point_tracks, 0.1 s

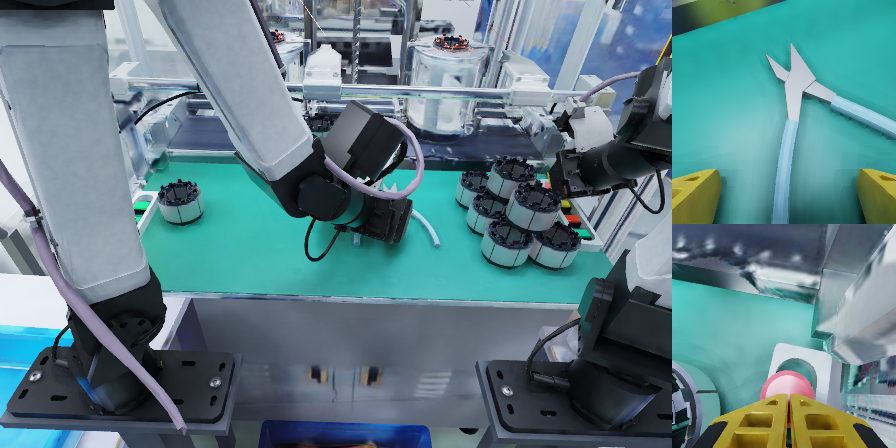R 354 -65 652, -6 12 99, 99 -13 8, 0. L 51 -20 615, 33 5 94, 90 29 -33, 69. Camera 376, 2 -76 -64
0: (616.8, 162.0, 0.533)
1: (554.9, 183.2, 0.652)
2: (566.9, 181.7, 0.653)
10: (345.8, 202.1, 0.502)
11: (399.2, 219.0, 0.600)
12: (343.4, 202.3, 0.630)

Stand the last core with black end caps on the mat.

0: (615.6, 163.1, 0.534)
1: (554.0, 185.5, 0.652)
2: (566.0, 184.0, 0.654)
10: (337.7, 193.3, 0.507)
11: (389.2, 202.1, 0.609)
12: (332.9, 187.3, 0.633)
